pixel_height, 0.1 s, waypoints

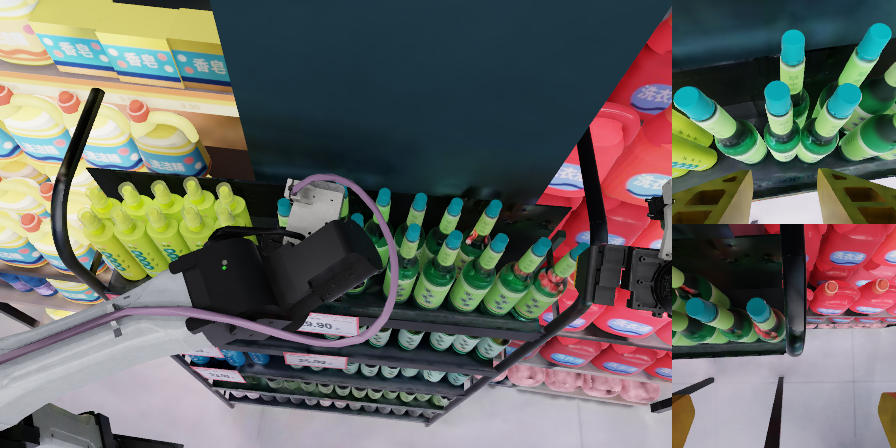R 344 532 219, 7 87 48, 99 -1 -13, 94. L -25 584 286, 16 70 70, 97 1 -23, 33. Camera 842, 0 88 48, 100 0 0

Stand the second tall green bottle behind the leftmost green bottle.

L325227223499500501499
